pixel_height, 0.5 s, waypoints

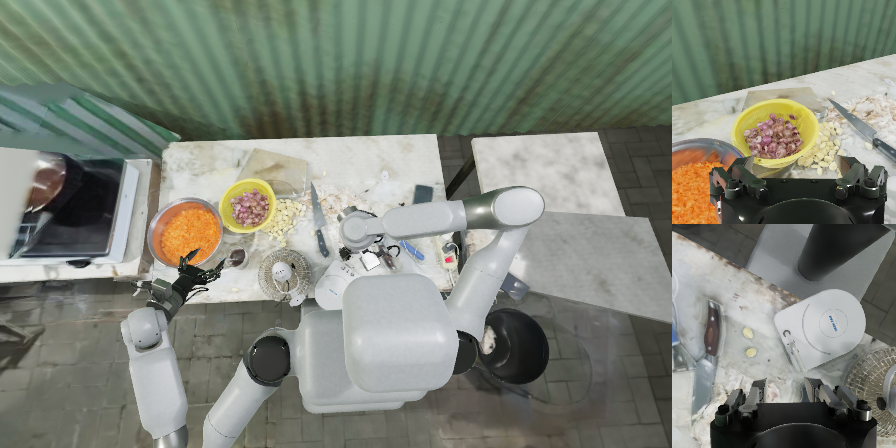R 40 1085 248, -2 100 3, -86 0 -51, 40. L -404 1034 241, 28 57 77, 94 1 -35, 88. Camera 1308, -1 95 31, 100 1 0

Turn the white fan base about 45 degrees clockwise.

R346262202513455479501
